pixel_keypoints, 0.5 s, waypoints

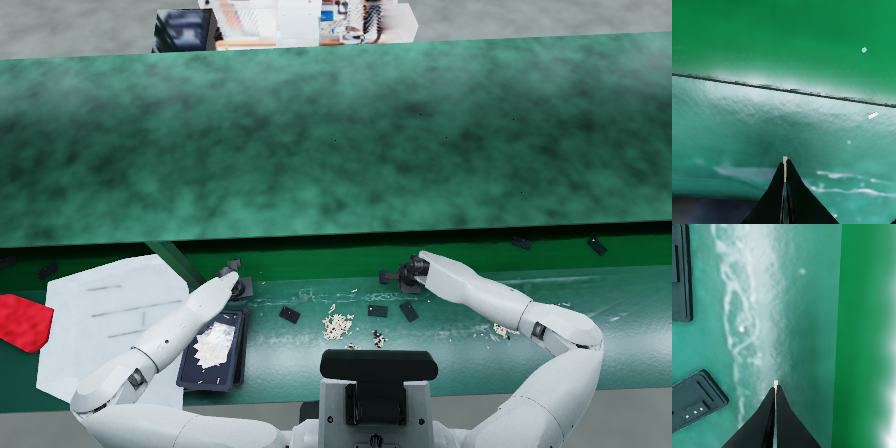R 237 222 1410, -13 45 88, 1 -89 46, 2. L -330 247 1410, 1 35 94, 98 -18 6, 2. Camera 1387, -2 -47 -88

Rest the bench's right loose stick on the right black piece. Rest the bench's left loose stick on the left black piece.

R584606468573624472573620469 L435614463443622466440621467
